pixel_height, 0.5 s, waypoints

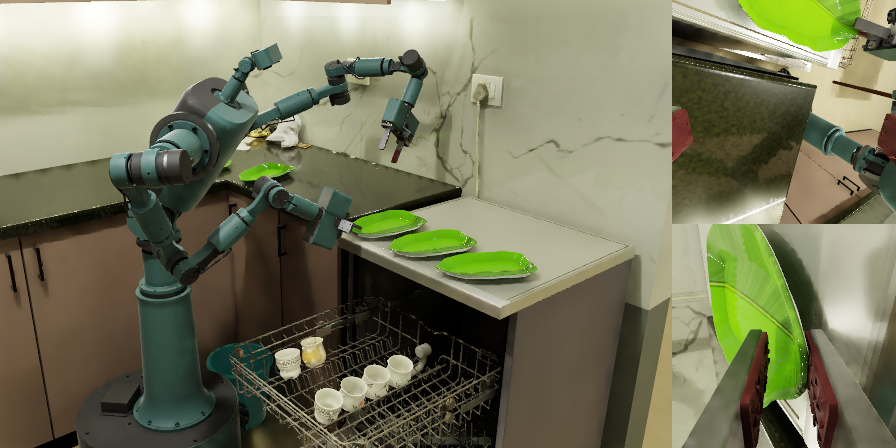R 52 651 1733, 70 51 51, -38 86 -34, 14. L 161 497 1997, -36 80 -48, -46 -60 -66, 85. Camera 671, 0 34 94, 100 0 0

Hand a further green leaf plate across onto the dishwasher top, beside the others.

R355230021501500499508 L389152175500500500501
